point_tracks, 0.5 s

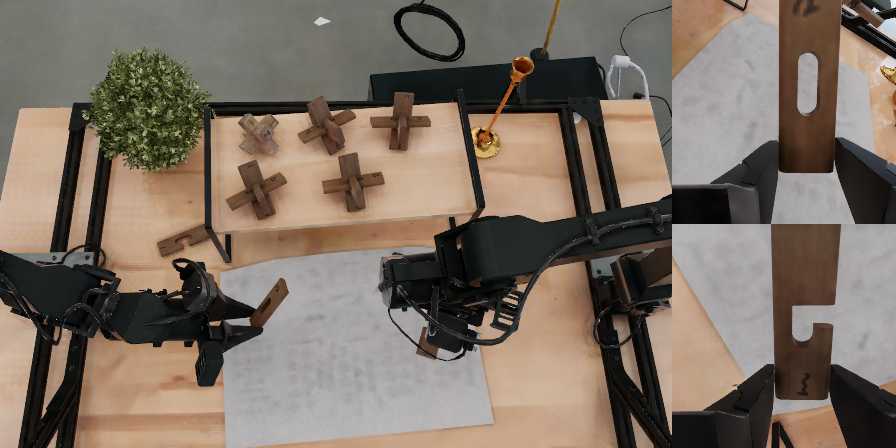R 150 113 797, -4 35 94, -95 -30 7, 28. L -120 140 797, 87 10 48, 30 66 -69, 28. Camera 926, 1 -35 -94
0: (461.5, 281.9, 0.685)
1: (456.6, 308.0, 0.795)
2: (424.4, 297.7, 0.799)
10: (166.9, 320.1, 0.739)
11: (255.4, 335.2, 0.780)
12: (248.8, 309.0, 0.813)

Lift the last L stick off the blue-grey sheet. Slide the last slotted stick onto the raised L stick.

0: (462.0, 280.1, 0.679)
1: (446.7, 304.1, 0.791)
2: (433.6, 298.5, 0.793)
10: (181.2, 327.8, 0.741)
11: (268.9, 332.9, 0.783)
12: (265.8, 323.5, 0.799)
